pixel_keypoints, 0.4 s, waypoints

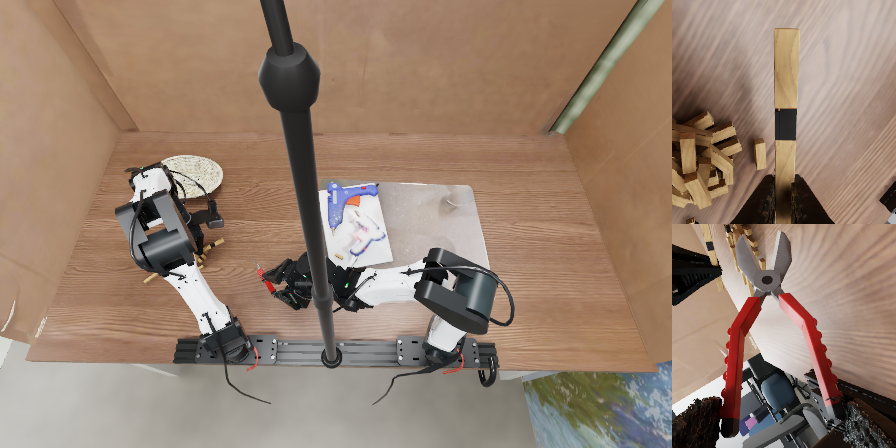R -159 153 910, -85 10 52, 39 78 49, 57. L -379 71 1007, 19 72 66, 51 50 -70, 7. Camera 991, -1 -49 -87

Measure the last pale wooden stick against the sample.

R425549538379562521399587517 L302516508334560508332556501
